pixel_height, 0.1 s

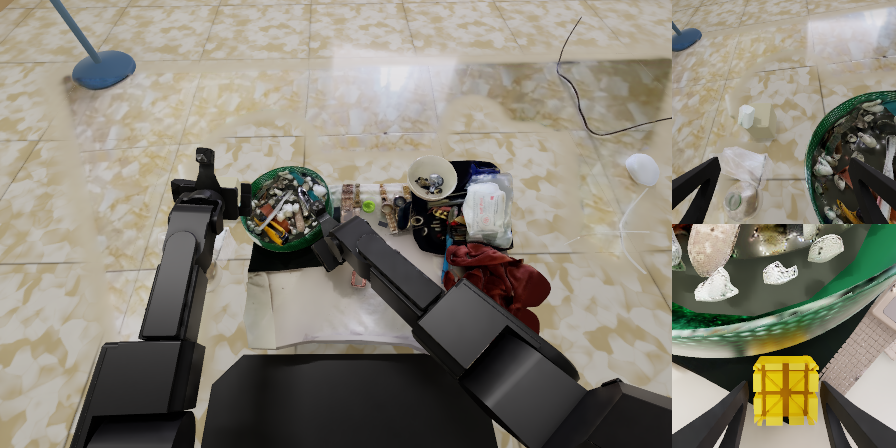R -8 642 297, -19 94 27, 81 0 58, 55. L -251 519 391, -10 55 83, 99 15 3, 99. Base. Camera 665, 0 87 50, 100 0 0

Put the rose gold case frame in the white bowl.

R333251032497499499501 L221188146500500500500 B500500500
